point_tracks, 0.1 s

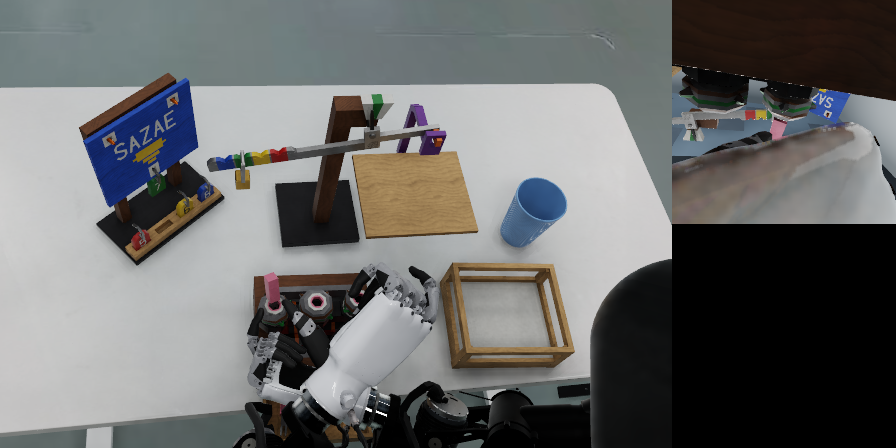R -79 105 807, -34 -86 38, -94 34 -6, 24, tips -45 123 183, -47 169 202, -49 123 148, -68 130 137, -88 137 128. L 72 61 726, 30 -54 78, 75 -36 -55, 28, tips 36 111 189, 39 176 200, 43 125 148, 65 130 140, 85 134 133. Camera 850, 13 -50 -86
0: (303.7, 398.8, 0.761)
1: (290.0, 300.9, 0.808)
2: (257.0, 313.1, 0.805)
3: (-0.045, 0.123, 0.183)
4: (-0.047, 0.169, 0.202)
5: (-0.049, 0.123, 0.148)
6: (-0.068, 0.130, 0.137)
7: (-0.088, 0.137, 0.128)
10: (372.3, 351.5, 0.632)
11: (417.2, 270.8, 0.713)
12: (383.1, 284.3, 0.739)
13: (0.036, 0.111, 0.189)
14: (0.039, 0.176, 0.200)
15: (0.043, 0.125, 0.148)
16: (0.065, 0.130, 0.140)
17: (0.085, 0.134, 0.133)

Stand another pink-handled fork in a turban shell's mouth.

0: (311.7, 419.4, 0.753)
1: (299.3, 318.6, 0.800)
2: (262.2, 332.4, 0.797)
3: (-0.045, 0.124, 0.183)
10: (372.2, 351.3, 0.632)
11: (416.6, 270.8, 0.713)
12: (383.5, 283.9, 0.739)
